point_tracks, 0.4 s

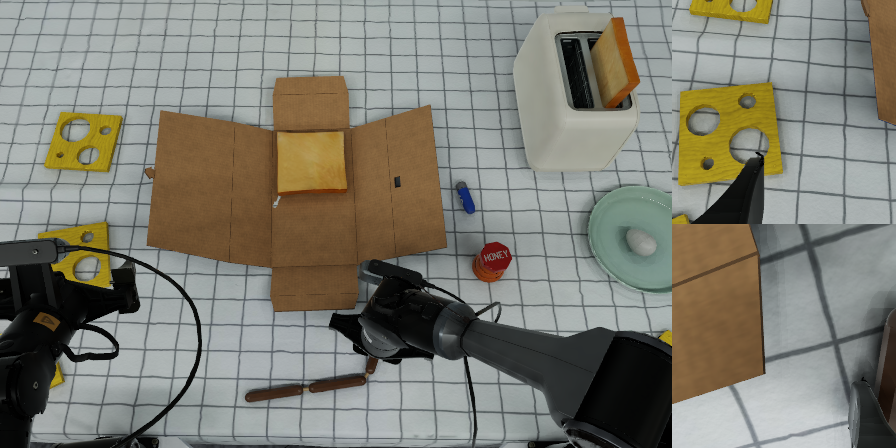R 61 178 841, -2 39 92, 95 28 -10, 16. L -304 58 699, -5 -38 92, 100 -8 2, 100. Camera 857, 0 -39 -92
0: (385.6, 328.2, 0.730)
1: (365.9, 342.3, 0.843)
2: (389.7, 349.9, 0.839)
10: (44.8, 325.6, 0.588)
11: (135.2, 268.0, 0.700)
12: (35.9, 276.1, 0.697)

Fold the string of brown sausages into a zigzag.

0: (360.7, 327.3, 0.730)
1: (345.8, 349.1, 0.838)
2: (369.7, 343.3, 0.842)
10: (44.8, 325.6, 0.588)
11: (135.3, 268.1, 0.701)
12: (36.0, 276.2, 0.698)
